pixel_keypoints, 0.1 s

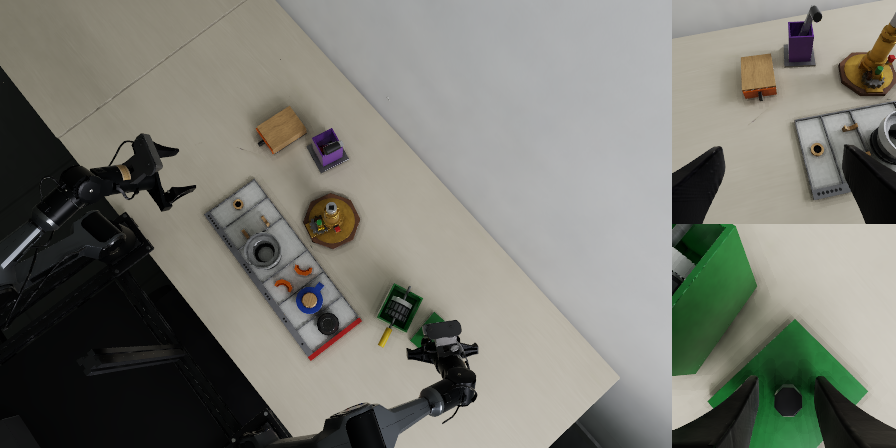R 243 273 1331, -4 -29 96, 100 -7 2, 40. L -342 -117 1205, 67 -20 72, 44 88 -17, 87. Camera 1387, 0 -20 -98

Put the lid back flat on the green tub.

R609707503585669503612667502 L295432500357454499336388500
